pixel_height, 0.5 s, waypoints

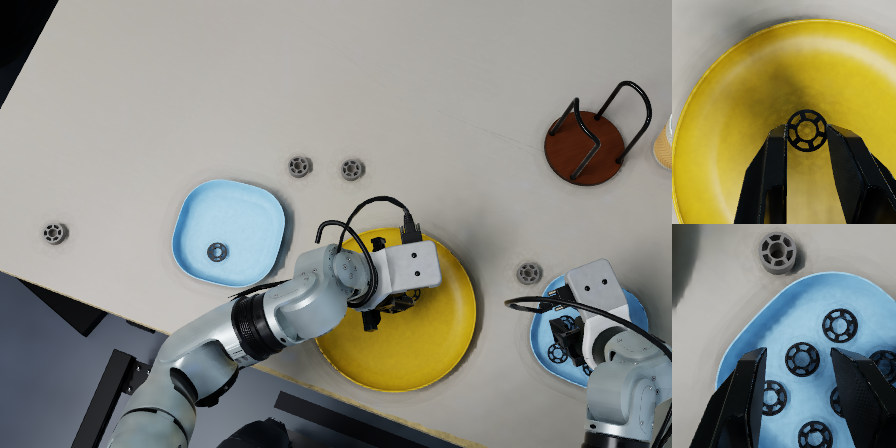R 275 973 179, -18 87 46, 94 0 35, 36. L 84 970 212, 56 82 7, 14 -2 -99, 23. Camera 1017, 0 96 29, 100 0 0

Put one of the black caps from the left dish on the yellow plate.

R569326018500500500499 L416295022500500500493
